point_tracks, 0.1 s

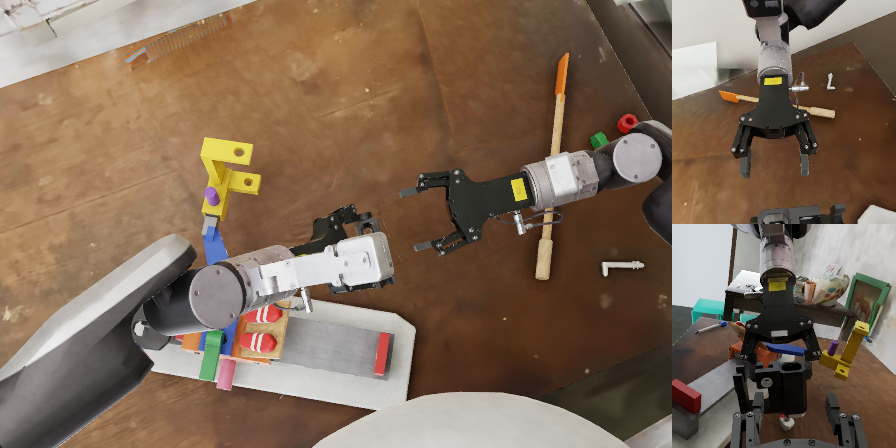R 101 -7 844, -97 25 -4, -26 -96 6, 59. L 35 25 840, 67 -18 72, 26 97 1, 59. Camera 979, 0 -28 -96
0: (516.4, 192.5, 0.849)
1: (429.1, 249.8, 0.842)
2: (411.7, 186.2, 0.847)
10: (293.2, 267.9, 0.754)
11: (374.2, 276.9, 0.840)
12: (357.2, 212.9, 0.839)

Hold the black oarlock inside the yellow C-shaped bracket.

0: (511.9, 192.5, 0.855)
1: (426.1, 251.4, 0.848)
2: (407.6, 187.7, 0.852)
10: (293.1, 267.8, 0.754)
11: (369.6, 260.1, 0.840)
12: (361.6, 229.6, 0.840)
